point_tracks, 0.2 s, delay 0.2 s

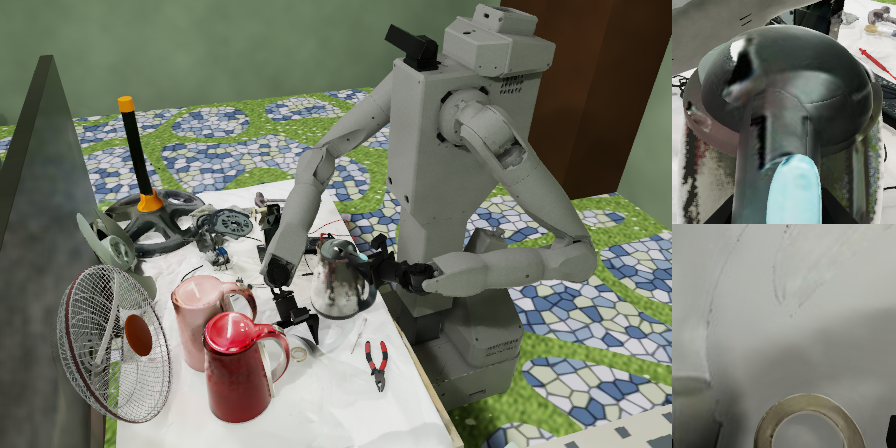R -95 340 1453, 36 93 -10, -87 29 -41, 88. L 68 114 1490, -74 -13 65, 63 -46 63, 30. Camera 1131, 0 -83 -56
0: (286.7, 305.9, 1.466)
1: (318.9, 339.5, 1.475)
2: (284.2, 354.4, 1.432)
10: (394.3, 272.3, 1.412)
11: (365.1, 259.6, 1.506)
12: (354.4, 268.6, 1.475)

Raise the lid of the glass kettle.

0: (281.9, 281.8, 1.458)
1: (314.5, 315.5, 1.469)
2: (278.9, 330.1, 1.423)
10: (394.4, 272.2, 1.412)
11: (361.9, 262.3, 1.497)
12: (357.7, 265.8, 1.484)
